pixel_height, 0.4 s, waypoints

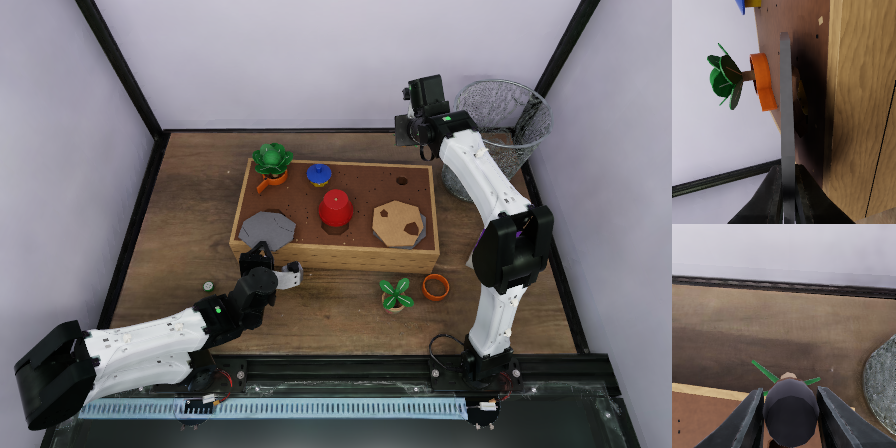R 175 683 690, -6 69 72, 100 -2 9, 27. L -169 791 429, 1 28 96, -7 96 -28, 5. Camera 938, 0 85 53, 100 0 0

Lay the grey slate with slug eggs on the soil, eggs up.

R438109339531503501473 L257226225497501470495
